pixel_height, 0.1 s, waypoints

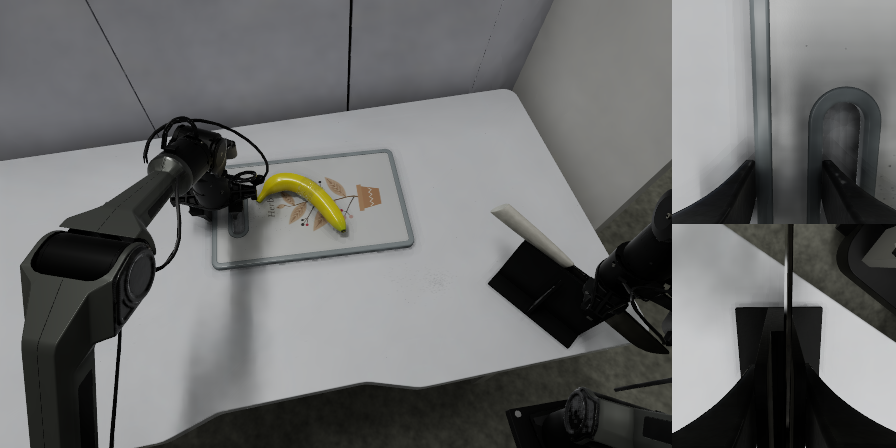R 386 603 217, 6 100 -7, -72 0 -70, 20. L -216 686 422, -6 99 11, 99 4 13, 39. Camera 700, 0 87 50, 100 0 0

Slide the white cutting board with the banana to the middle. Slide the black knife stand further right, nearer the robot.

R597302097500499500480 L226208012506498497513
